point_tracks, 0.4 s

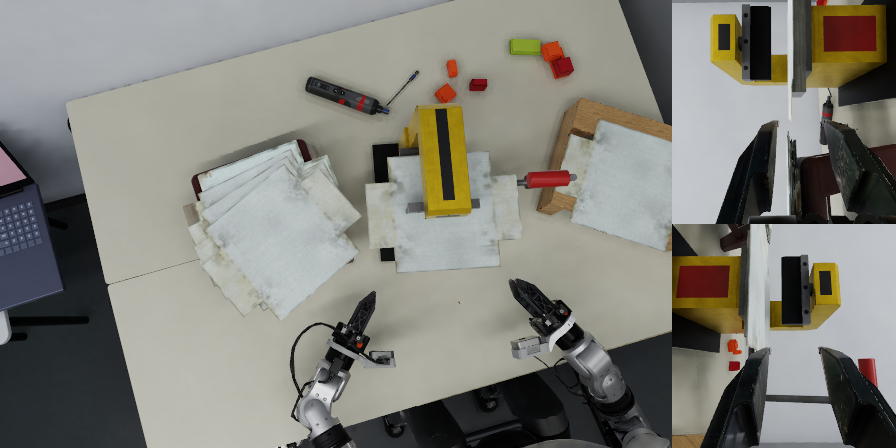R 308 103 1067, -69 -72 10, 0 -13 -99, 34. L 62 129 1106, 47 -87 14, 0 15 99, 32. Camera 1261, 0 -14 -99
0: (568.7, 336.4, 1.056)
1: (513.0, 285.2, 1.094)
2: (522.1, 284.0, 1.040)
10: (339.3, 359.0, 1.089)
11: (370.4, 298.1, 1.131)
12: (372.0, 297.0, 1.080)

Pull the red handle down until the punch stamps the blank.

0: (593.7, 315.5, 1.005)
1: (534.4, 262.1, 1.049)
2: (546.8, 258.7, 0.987)
10: (314.0, 379.7, 1.079)
11: (331.8, 311.5, 1.120)
12: (331.4, 311.5, 1.069)
